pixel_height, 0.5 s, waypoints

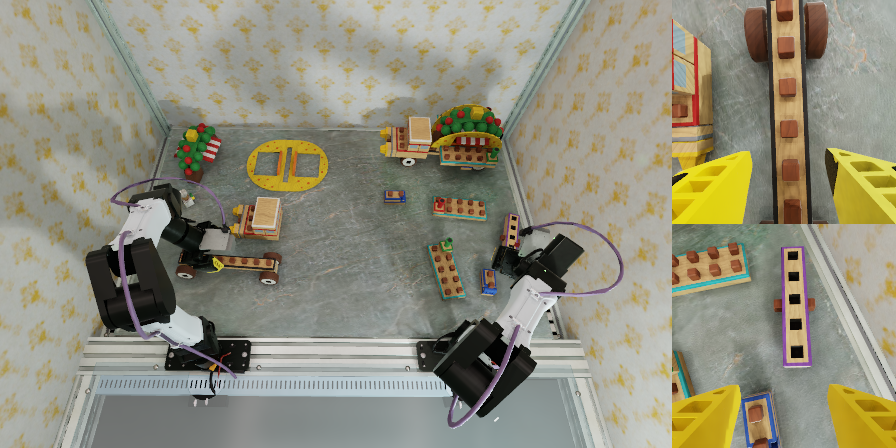R 453 846 379, 19 77 61, 95 2 -32, 58. L -288 865 396, 49 87 -2, -7 2 -100, 50. Camera 954, 1 87 49, 100 -1 0

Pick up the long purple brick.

R515258074507497496499 L221256089501500500501
